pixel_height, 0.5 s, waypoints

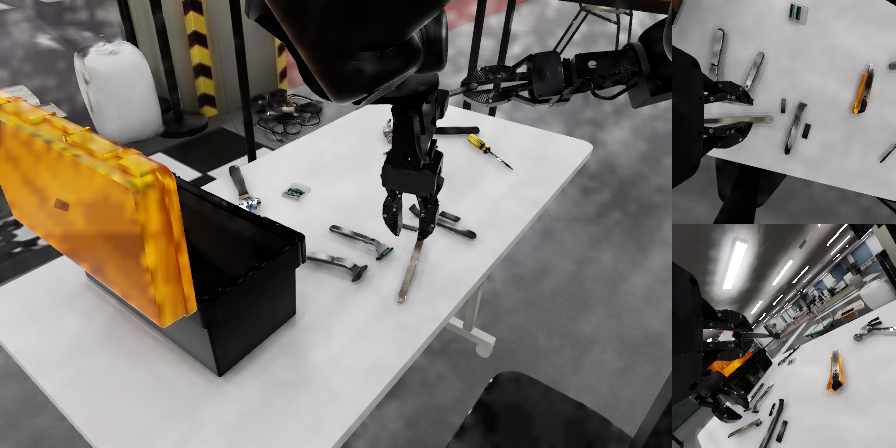R 237 320 889, -98 17 9, 8 78 -61, 13. L 121 485 687, 7 97 21, 93 1 -36, 31. Camera 544, 0 57 82, 100 0 0

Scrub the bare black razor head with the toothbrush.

R468089224500500500487 L412246064507496497499
